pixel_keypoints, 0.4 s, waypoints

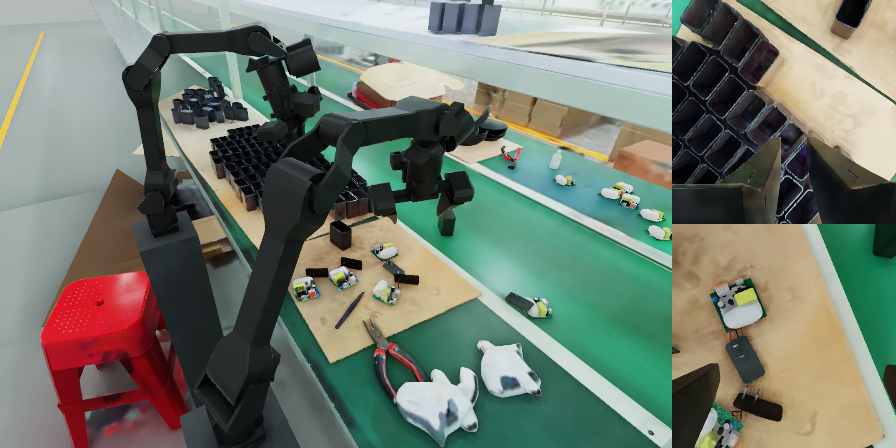R 163 -17 787, 7 57 82, 99 -16 2, 86. L -85 -184 918, 30 79 54, -42 62 -66, 14. Camera 568, -1 -83 -56

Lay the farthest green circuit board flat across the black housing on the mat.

R572456629538523580575501628 L445311500460390497468377503
